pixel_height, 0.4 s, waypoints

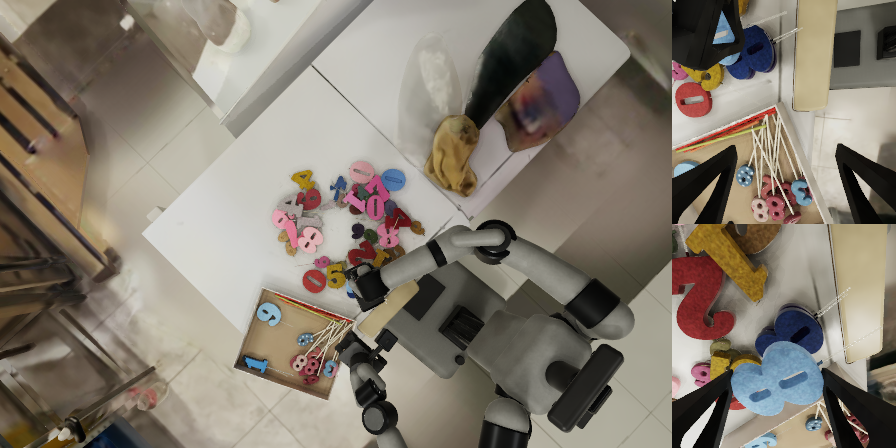R 78 1277 -96, -5 100 -5, 44 -2 -90, 72. L 72 1228 -243, 4 94 33, 73 20 -66, 80. Camera 1366, 0 100 6, 100 0 0

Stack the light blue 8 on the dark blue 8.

R362290087504489493459 L361343138500500500501
